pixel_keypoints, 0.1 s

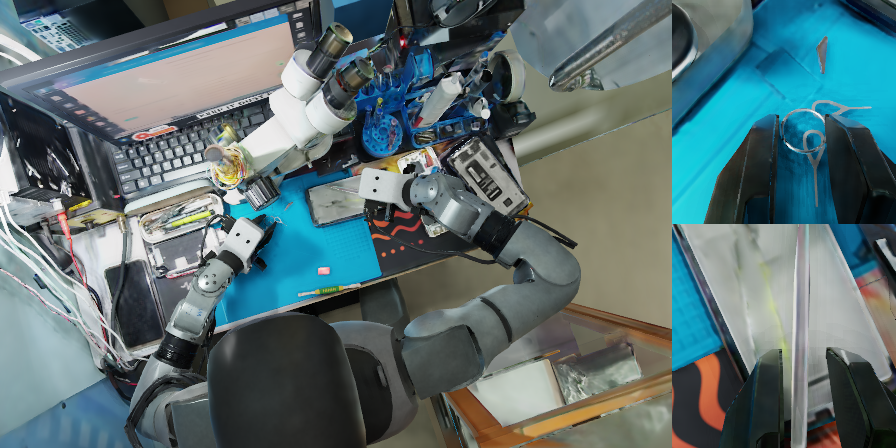R 73 -57 815, -51 -6 86, 19 -98 5, 18. L -129 -2 835, 48 -62 62, 80 60 -2, 19. Camera 851, 2 -4 -100

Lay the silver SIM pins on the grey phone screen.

R583454500538469500541439500 L392559492438499490428488489
